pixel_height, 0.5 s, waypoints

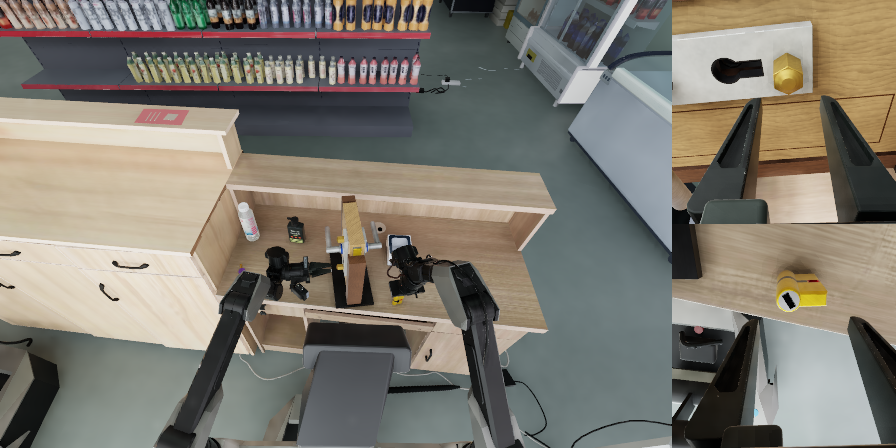R 213 917 487, -3 97 25, 99 0 15, 49. L -32 883 561, 100 2 10, -2 100 6, 32. Camera 1013, 0 76 65, 100 0 0

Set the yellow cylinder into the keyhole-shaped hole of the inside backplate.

R399297047501501500501 L327268131501500500501
